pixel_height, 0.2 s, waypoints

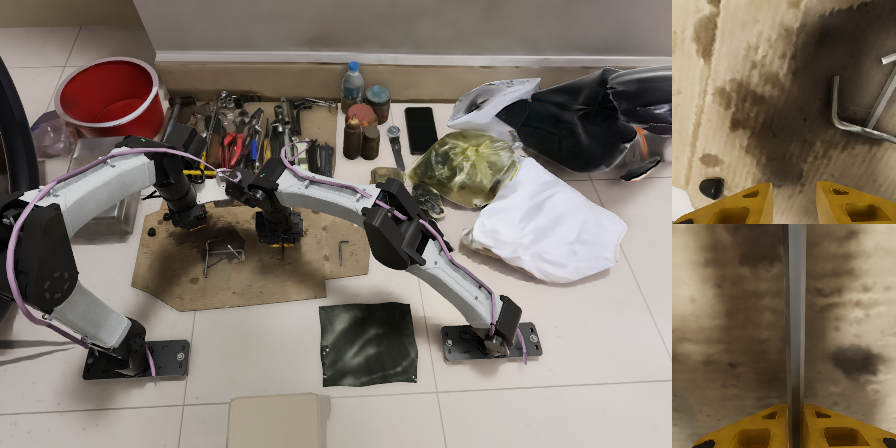R -117 834 423, -2 100 0, 100 2 6, 5. L -305 766 451, -2 99 12, 40 12 -91, 19. Camera 863, 1 87 49, 100 -1 0

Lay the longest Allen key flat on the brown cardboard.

R284243022499500497496 L197221091502474494501
